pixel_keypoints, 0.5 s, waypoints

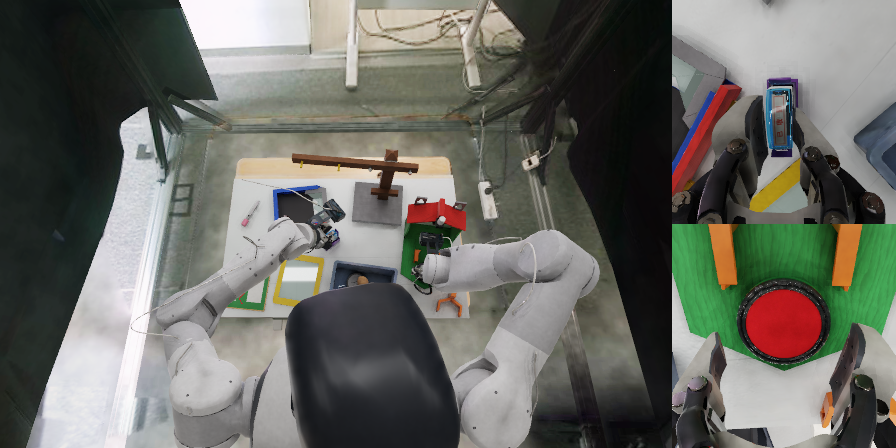R 289 159 1244, 4 14 99, 99 14 -6, 82. L -21 37 1252, 45 -1 89, 62 73 -30, 19. Camera 1239, -1 -39 -92

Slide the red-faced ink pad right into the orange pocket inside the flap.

R598576487573573488608581487 L475522511496524512492517508
